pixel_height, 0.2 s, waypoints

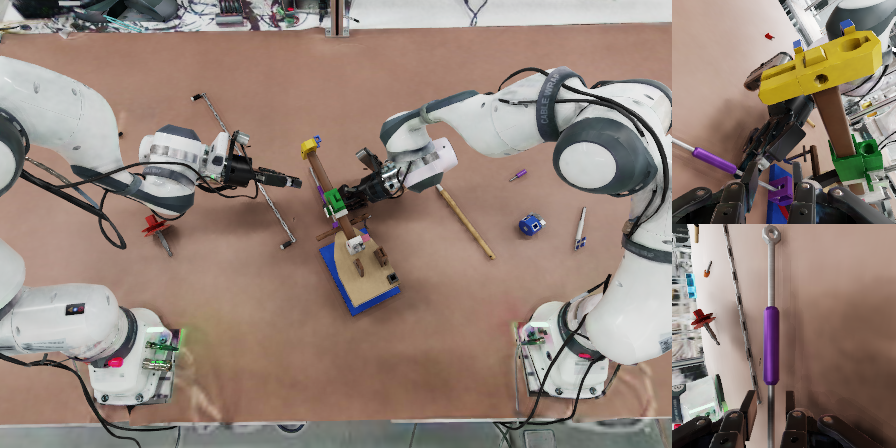R -21 1010 410, -84 48 -24, 48 88 8, 25. L -109 901 438, 94 35 -5, 27 -80 -53, 28. Camera 1042, -1 94 34, 100 1 0

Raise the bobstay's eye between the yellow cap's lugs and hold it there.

R331209031500500500499 L295183141500500500499
